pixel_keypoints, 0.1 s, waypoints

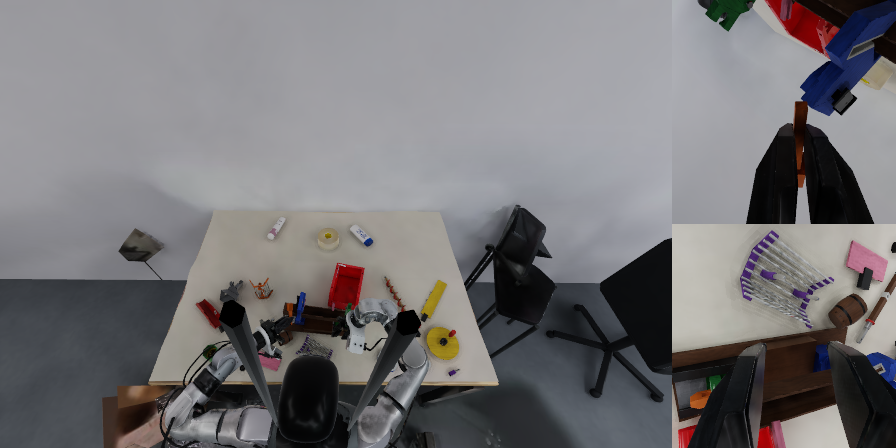R 9 359 882, -52 66 54, -85 -36 -38, 32. L -149 308 886, 69 -33 65, -69 -1 72, 6. Camera 1061, 1 -65 -76

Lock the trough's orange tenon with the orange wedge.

R524639501510669502495663498 L432680538465656516468659522
